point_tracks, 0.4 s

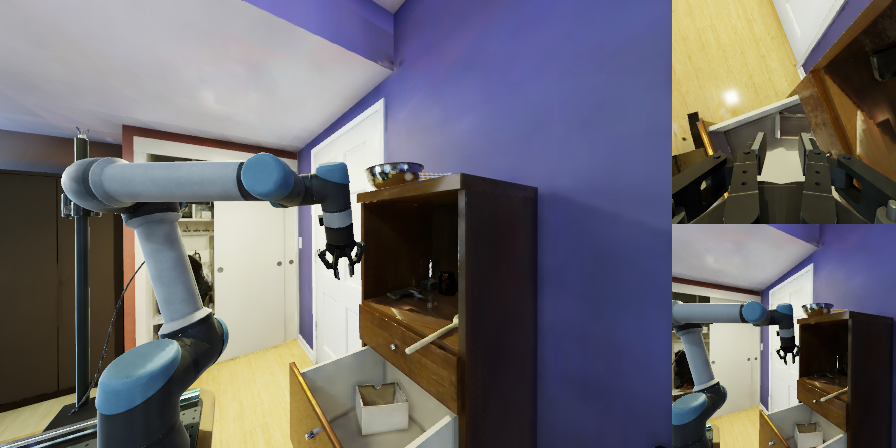R 23 137 610, 11 92 38, 98 -17 13, 30. Camera 497, 0 -100 0
0: (339.6, 234.4, 0.564)
1: (335.4, 273.8, 0.606)
2: (352.4, 270.2, 0.613)

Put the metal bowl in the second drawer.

0: (335.0, 170.2, 0.594)
1: (336.6, 213.6, 0.622)
2: (353.8, 207.9, 0.634)
